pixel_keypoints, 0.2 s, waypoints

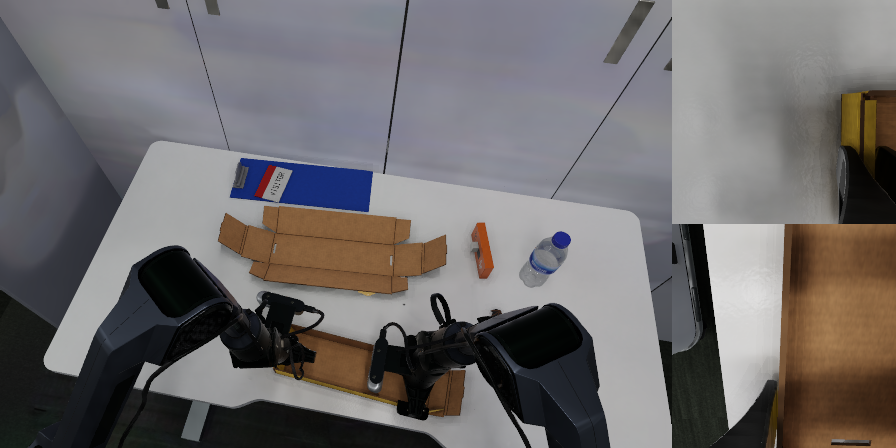R 139 299 922, -9 50 86, 19 -84 51, 93. L -101 237 943, 8 24 97, 97 21 -13, 13. Camera 958, 0 -52 -85

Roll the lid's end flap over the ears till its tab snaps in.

R588712500569780502576694498 L434684503453686503440681502
